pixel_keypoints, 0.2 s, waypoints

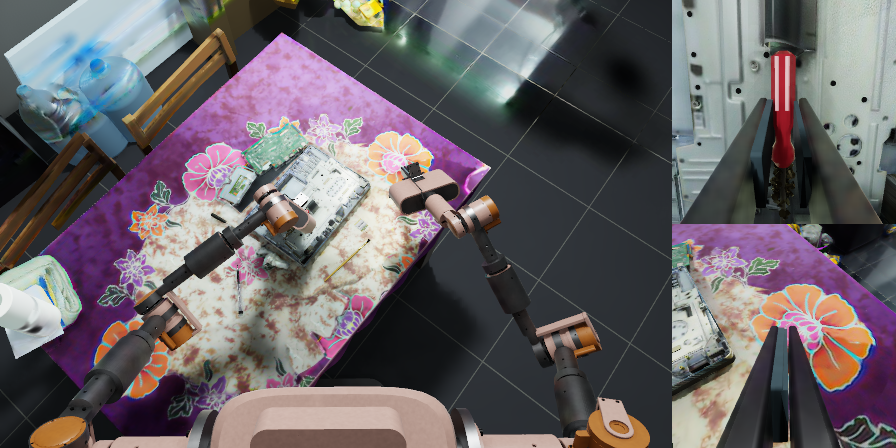R 176 -132 1315, -25 -47 84, 94 -32 10, 0. L -98 -14 1371, 18 17 97, 80 55 -24, 10. Camera 1307, -2 -38 -93

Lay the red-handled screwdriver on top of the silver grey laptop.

R587452500565425500572421500 L451479500471500498456485502
